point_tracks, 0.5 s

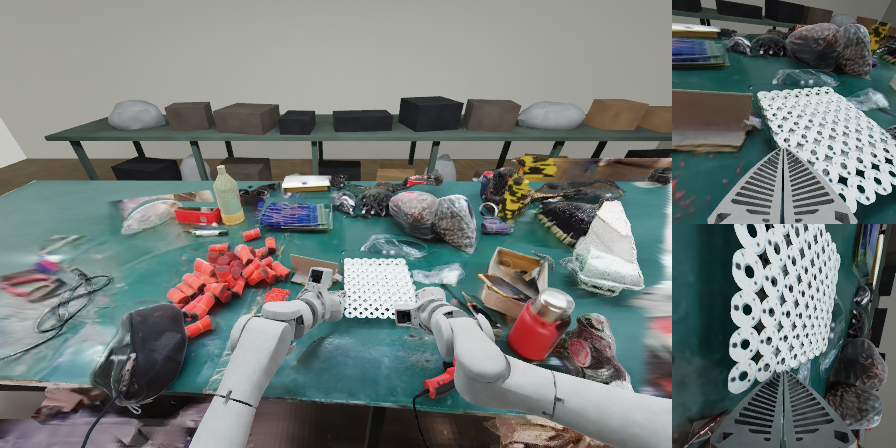R 247 220 807, 9 7 99, -9 -99 8, 0. L 21 211 813, 38 7 92, 92 9 -39, 0. Base. Camera 666, 0 -83 -55
0: (429.2, 307.2, 0.688)
1: (419.3, 301.2, 0.806)
2: (418.6, 294.4, 0.808)
10: (326.5, 302.5, 0.702)
11: (346.1, 295.1, 0.809)
12: (340.0, 293.8, 0.817)
base: (0.000, 0.000, 0.000)

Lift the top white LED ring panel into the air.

0: (432.6, 307.1, 0.652)
1: (421.1, 301.6, 0.771)
2: (420.0, 289.3, 0.772)
10: (318.2, 302.3, 0.669)
11: (343.3, 294.3, 0.771)
12: (333.0, 290.9, 0.785)
